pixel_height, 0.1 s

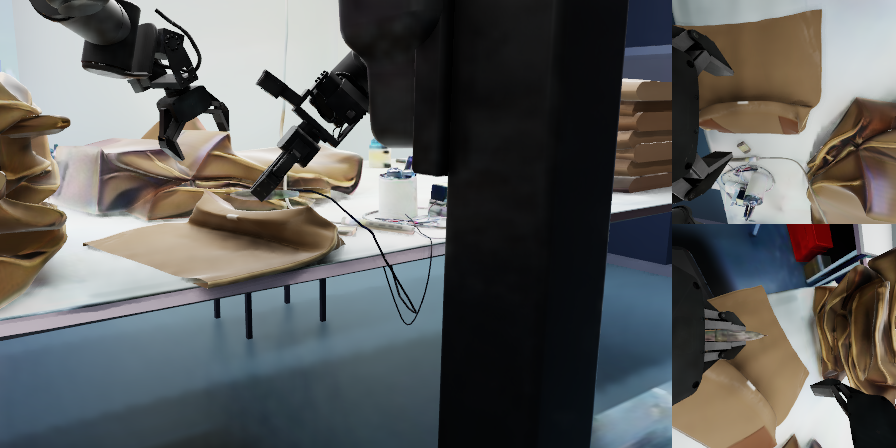R -129 159 1106, -66 75 -12, -18 0 98, 18. L -247 103 1232, 30 90 30, 63 -43 64, 106. Camera 284, 0 19 98, 100 0 0

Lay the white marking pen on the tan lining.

R251201109500496500482 L206151181500500500501
